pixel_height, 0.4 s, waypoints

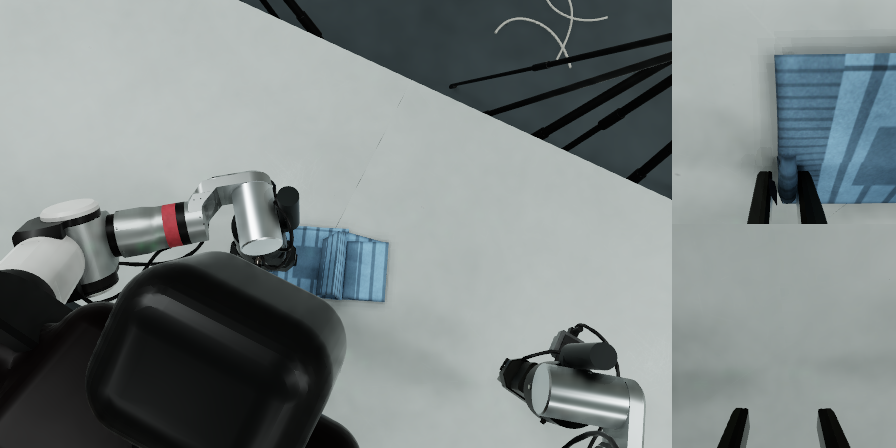R 315 1008 -65, 9 99 13, 84 -1 -54, 50. L -139 1106 161, 1 100 0, 100 -1 -8, 11. Camera 1131, 0 98 21, 100 0 0

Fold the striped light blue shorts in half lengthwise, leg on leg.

L268263040500500500489
